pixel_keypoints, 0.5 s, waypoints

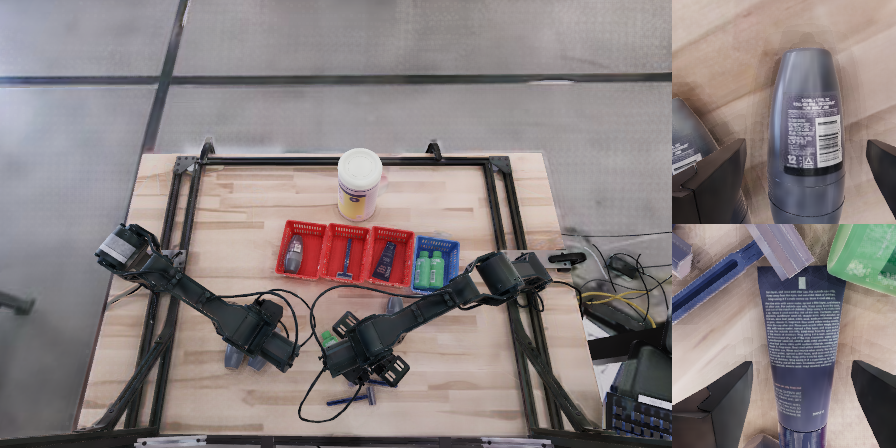R 78 307 983, 1 40 91, -72 -63 29, 53. L -174 291 982, 1 41 91, 90 40 -19, 63. Camera 1050, -1 -41 -91

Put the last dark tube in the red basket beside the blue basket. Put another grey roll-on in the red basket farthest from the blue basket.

R535680507542704508522675506 L420670514443691514417671512
